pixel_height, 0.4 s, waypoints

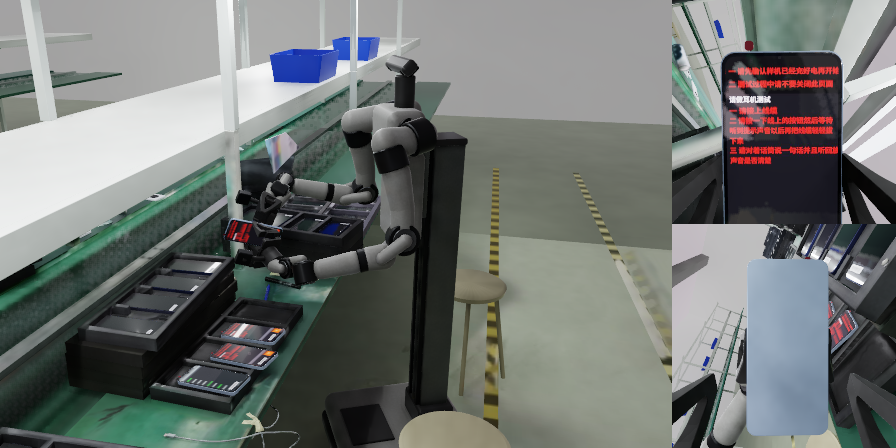R -237 640 1771, -20 12 -97, -39 90 19, 89. L -251 655 1697, -60 -38 71, 38 -91 -16, 76. Base. Camera 883, 0 34 94, 100 0 0

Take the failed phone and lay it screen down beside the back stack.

R259222245 L252233232502501500484 B500500500
